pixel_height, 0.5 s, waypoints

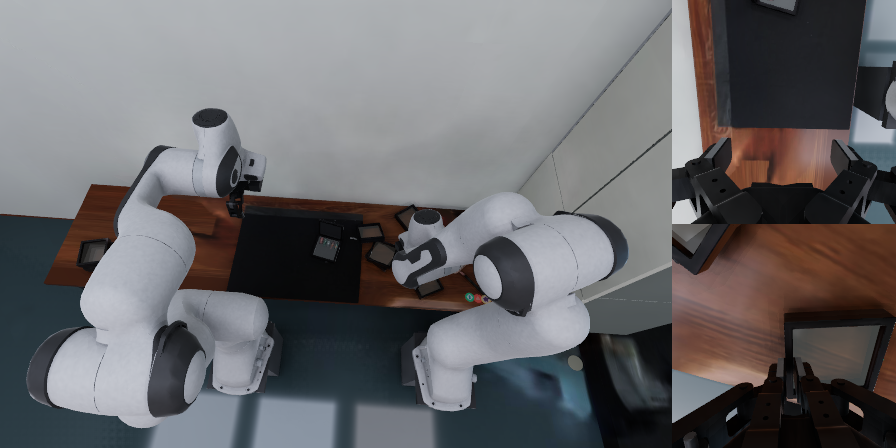R 276 1115 378, 10 97 -23, 93 0 37, 7. L -257 845 526, -2 100 1, -7 1 -100, 85. Camera 1156, 1 88 47, 100 -1 0

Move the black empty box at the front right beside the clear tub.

R416284038499501499493
